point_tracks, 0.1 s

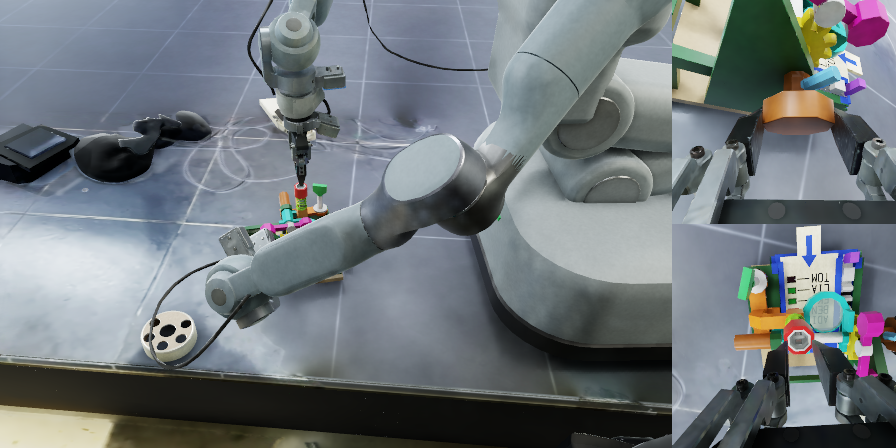R -74 -96 1125, -1 76 65, 18 64 -75, 21. L -81 80 1084, 22 -5 98, 84 -50 -21, 48. Camera 873, 0 -76 -65
0: (298.5, 128.5, 1.047)
1: (299.5, 172.9, 1.140)
2: (302.1, 184.1, 1.110)
10: (277.2, 271.2, 0.967)
11: (310.2, 255.2, 1.077)
12: (282.6, 271.3, 1.091)

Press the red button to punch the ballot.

0: (298.7, 132.3, 1.054)
1: (299.8, 176.2, 1.147)
2: (302.3, 187.2, 1.117)
10: (277.3, 271.1, 0.967)
11: (308.8, 256.0, 1.078)
12: (283.9, 270.5, 1.091)
